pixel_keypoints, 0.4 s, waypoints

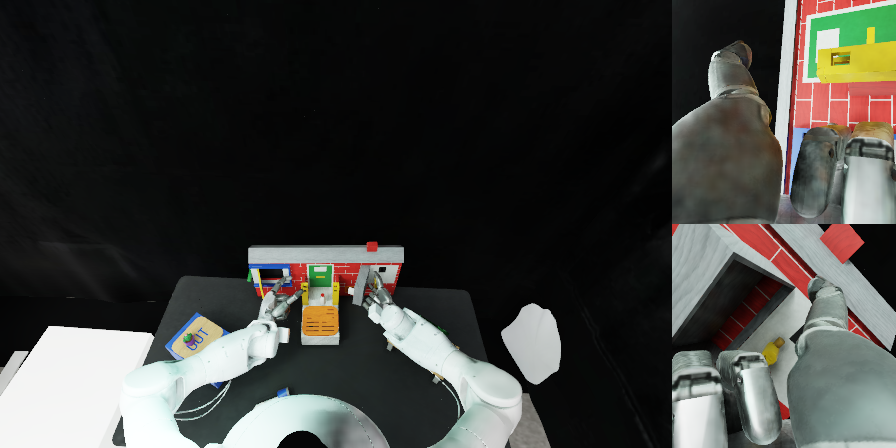R 119 207 1201, -56 -72 41, 13 -57 -81, 90, tips -66 -40 199, -67 -147 199, -26 -72 102, -8 -80 92, 10 -88 83. L -133 223 1156, 85 -45 27, -40 -23 89, 99, tips -59 43 194, -62 159 193, -23 77 100, -6 82 91, 13 89 80. Camera 1183, 3 -68 -73

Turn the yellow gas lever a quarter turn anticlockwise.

R559628506535597508542576501t500499500i500501500 Lt500500500
